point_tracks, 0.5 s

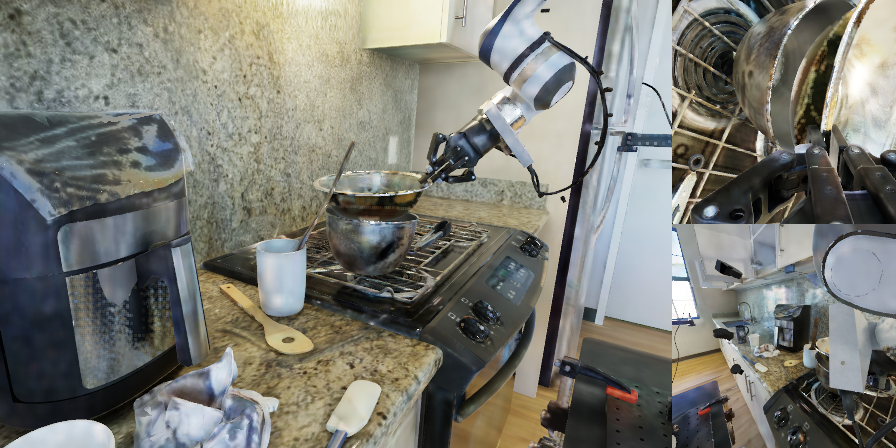R 188 -89 858, -75 65 14, -66 -71 -24, 10. Camera 355, 2 -97 -25
0: (471.6, 142.6, 0.841)
1: (430.2, 186.6, 0.861)
2: (421.6, 176.1, 0.854)

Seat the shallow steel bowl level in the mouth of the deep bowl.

0: (475.0, 153.1, 0.838)
1: (430.1, 193.3, 0.855)
2: (424.5, 185.7, 0.850)
